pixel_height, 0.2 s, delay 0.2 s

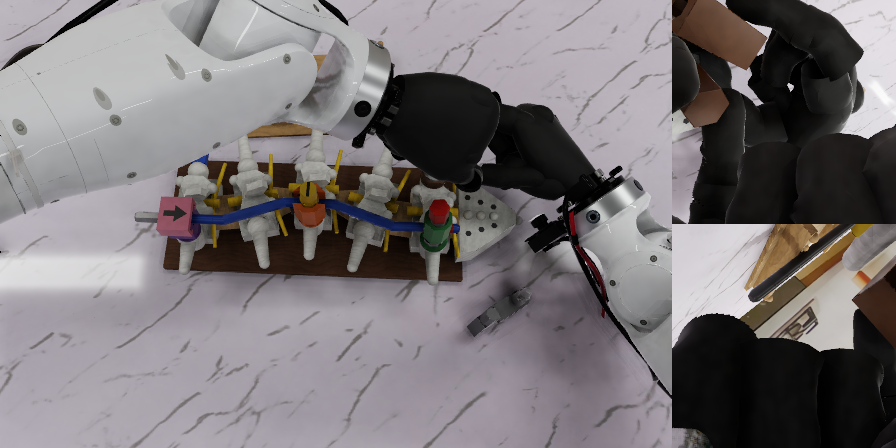R 114 612 321, -99 14 3, -3 3 -100, 17, tips -11 -129 205, -5 -150 197, -24 -125 103, -9 -127 94, 10 -120 89. L 93 574 294, 4 98 18, 99 -1 -16, 16, tips 0 148 192, 3 162 185, -15 136 94, 0 135 82, 16 126 79. Camera 700, -2 93 36, 100 2 0

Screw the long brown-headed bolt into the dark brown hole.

R454146088500500500483t500500500i500500500 L438152124500506501511t500500500
